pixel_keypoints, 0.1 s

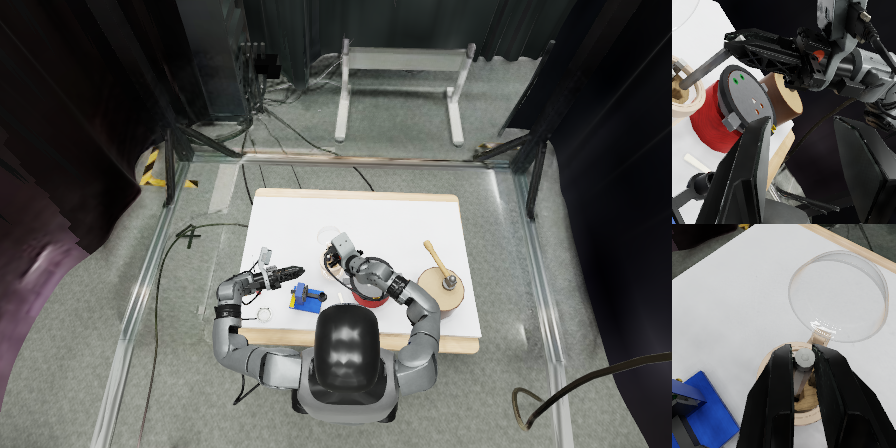R -8 80 1138, -53 -28 80, 78 -54 33, 12. L -101 131 1056, 95 -24 23, 24 5 -97, 36. Camera 1224, 0 -50 -87

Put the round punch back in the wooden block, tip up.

R520562505495543506500538503 L423586500466571496463566504
